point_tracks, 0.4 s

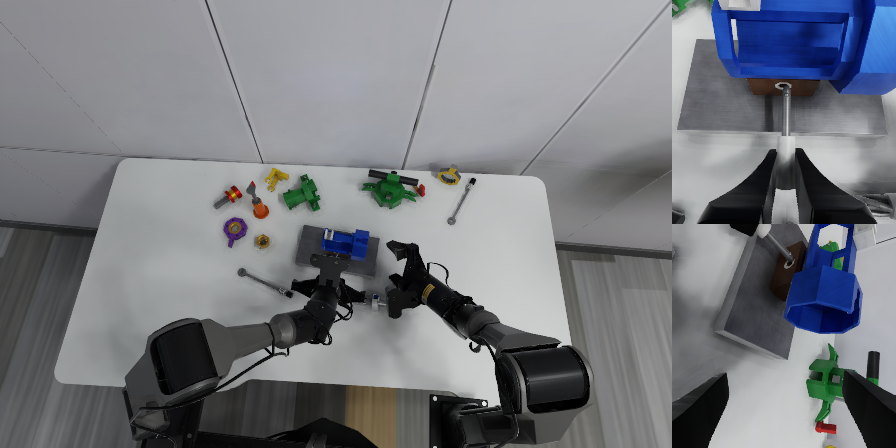R 134 89 910, -47 -39 79, -12 -86 -50, 88. L -8 131 932, 12 -22 97, 98 16 -9, 14. Camera 958, -1 -38 -92
0: (427.1, 289.0, 0.815)
1: (394.5, 280.3, 0.937)
2: (392.4, 242.6, 0.883)
10: (325.0, 299.0, 0.816)
11: (339.5, 280.0, 0.930)
12: (325.7, 277.5, 0.933)

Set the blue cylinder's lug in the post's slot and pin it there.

0: (427.0, 288.9, 0.815)
1: (394.5, 280.3, 0.937)
2: (392.3, 242.4, 0.883)
10: (324.9, 302.1, 0.822)
11: (336.3, 278.4, 0.935)
12: (328.1, 277.0, 0.936)
